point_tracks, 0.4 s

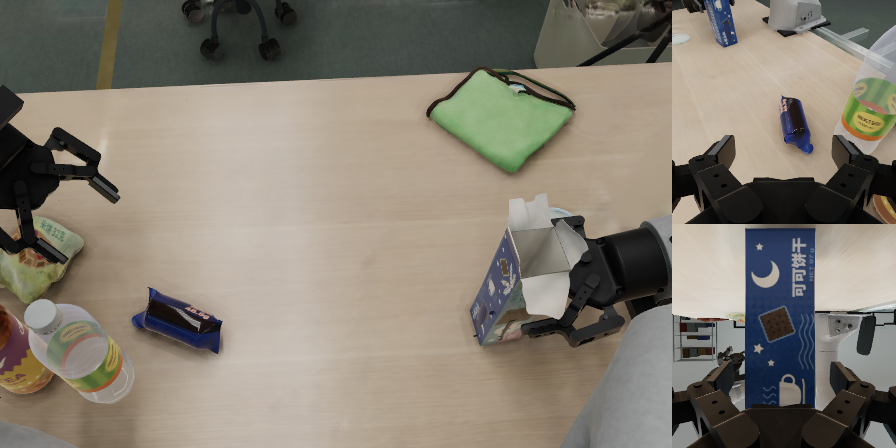R 204 76 755, -97 24 10, 16 86 -48, 85. L -285 4 763, 71 63 31, -50 76 -42, 85. Camera 805, 0 -48 -88
0: (621.9, 266.7, 0.743)
1: (502.3, 250.4, 0.780)
2: (529.3, 334.6, 0.730)
10: (-2.9, 157.8, 0.726)
11: (57.1, 262.8, 0.741)
12: (116.6, 193.3, 0.785)

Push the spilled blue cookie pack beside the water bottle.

0: (660.5, 257.5, 0.739)
1: (538.5, 241.5, 0.776)
2: (568.1, 325.7, 0.726)
10: (-2.7, 157.8, 0.727)
11: (56.8, 262.9, 0.741)
12: (116.6, 193.6, 0.785)
